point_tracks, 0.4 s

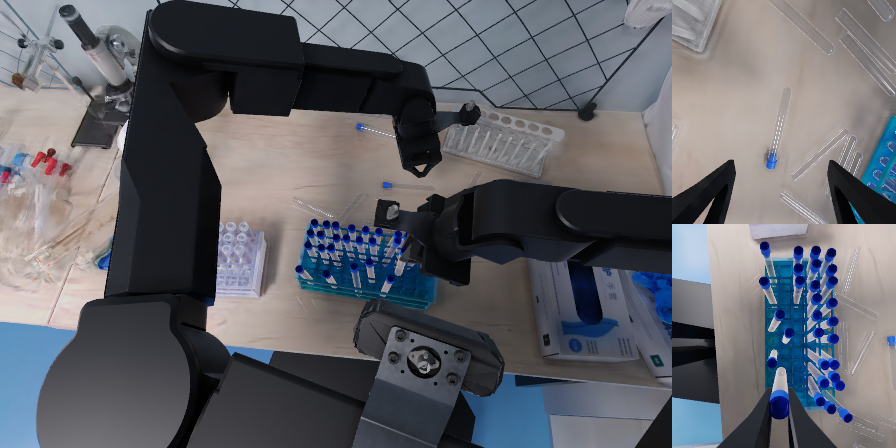R 102 43 542, -40 28 87, 19 -91 38, 11. L 155 -124 729, 23 45 86, 10 87 -48, 65. Base. Camera 722, -4 -42 -91
0: (468.4, 231.7, 0.438)
1: (407.3, 264.6, 0.536)
2: (409.8, 244.2, 0.548)
10: (414.0, 114.6, 0.626)
11: (422.5, 176.9, 0.709)
12: (413.4, 141.5, 0.750)
base: (0.000, 0.000, 0.000)

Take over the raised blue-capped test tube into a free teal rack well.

0: (464.9, 234.6, 0.454)
1: (406.4, 262.4, 0.554)
2: (407.9, 249.5, 0.562)
10: (411.0, 120.2, 0.632)
11: (420.1, 181.2, 0.715)
12: (415.5, 144.2, 0.754)
base: (0.000, 0.000, -0.001)
